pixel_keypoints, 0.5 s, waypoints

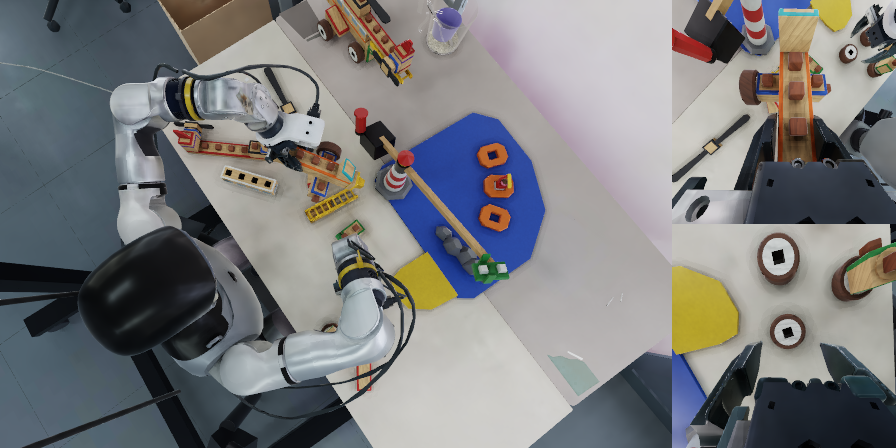R 49 137 832, 7 42 90, -95 29 -6, 66. L -64 -123 750, 41 38 83, -23 92 -31, 31. Camera 900, 0 -19 -98

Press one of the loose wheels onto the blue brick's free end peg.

R522579552542590546505612545 L433351500466412506469399493
